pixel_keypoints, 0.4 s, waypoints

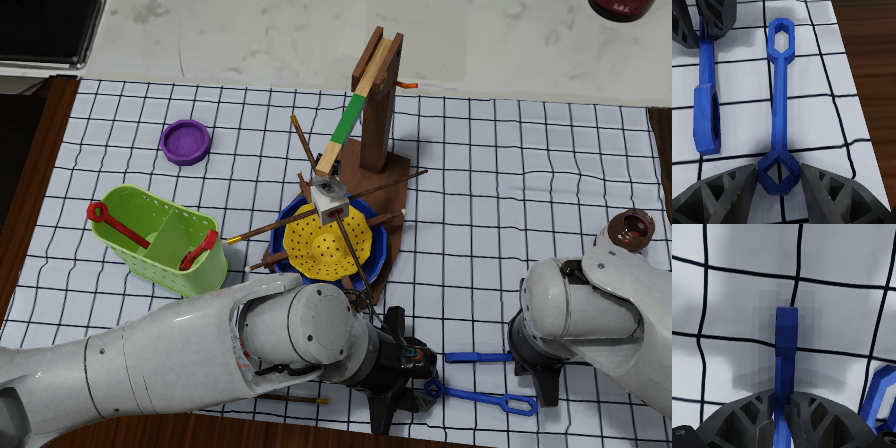R 230 171 789, 1 42 91, 2 91 -42, 9. L 119 208 779, 64 42 64, -18 89 -41, 24. Camera 806, 0 -42 -91

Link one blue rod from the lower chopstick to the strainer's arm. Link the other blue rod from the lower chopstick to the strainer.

R711627442685640453689665460 L509698441568753454573728439
